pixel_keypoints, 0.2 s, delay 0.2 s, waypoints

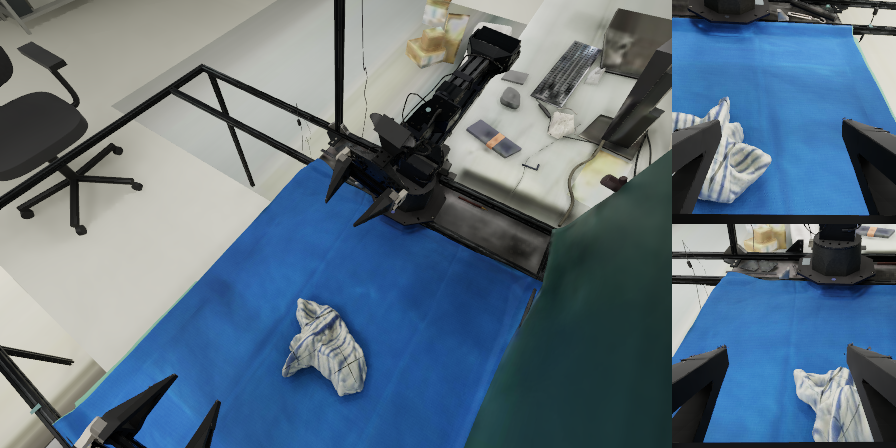R -193 229 406, 44 -69 58, 89 39 -21, 66. L 16 -30 586, -67 72 -20, -74 -63 23, 66. Camera 761, 0 -51 -86

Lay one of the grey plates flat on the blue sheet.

R230883545271744588321755637 L526387549470414615492462645
